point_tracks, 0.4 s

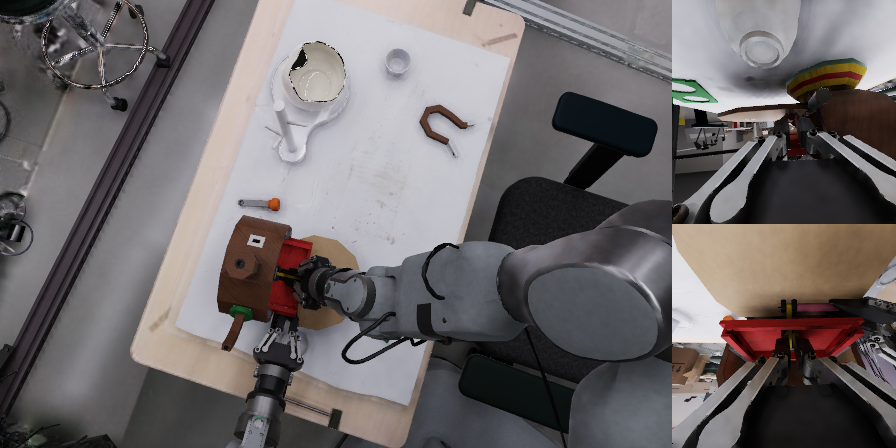R -94 98 932, -58 -3 82, -24 96 -14, 10. L -84 161 952, 19 -79 58, -97 -24 0, 9. Camera 1037, 1 -13 -99
0: (321.2, 284.2, 0.834)
1: (288.0, 268.5, 0.934)
2: (284.1, 283.9, 0.930)
10: (275.7, 367.3, 0.882)
11: (284.8, 305.8, 0.952)
12: (299.6, 309.5, 0.952)

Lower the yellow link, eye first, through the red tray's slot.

0: (324.7, 285.0, 0.825)
1: (290.9, 269.3, 0.925)
2: (287.0, 284.4, 0.921)
10: (275.9, 367.0, 0.882)
11: (287.3, 306.2, 0.952)
12: (297.3, 308.6, 0.952)
